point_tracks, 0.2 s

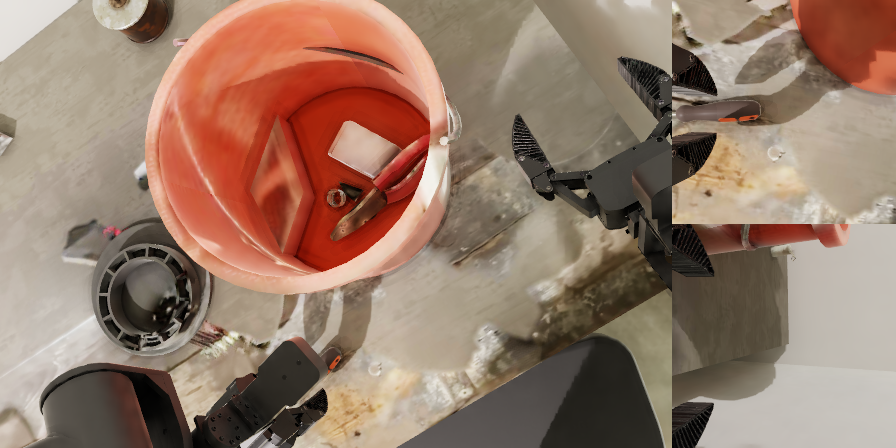R 233 -143 690, -35 -81 47, 86 -48 -18, 105. L -40 201 829, 37 -5 93, 67 70 -23, 33. Camera 855, -26 -11 -96
0: (627.6, 175.4, 0.633)
1: (507.5, 116.0, 0.701)
2: (619.5, 52.8, 0.678)
10: (257.1, 417.7, 0.718)
11: (317.6, 402.8, 0.823)
12: (289.2, 370.3, 0.835)

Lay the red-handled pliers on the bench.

10: (235.3, 415.6, 0.664)
11: (305.3, 403.0, 0.767)
12: (275.3, 366.8, 0.781)
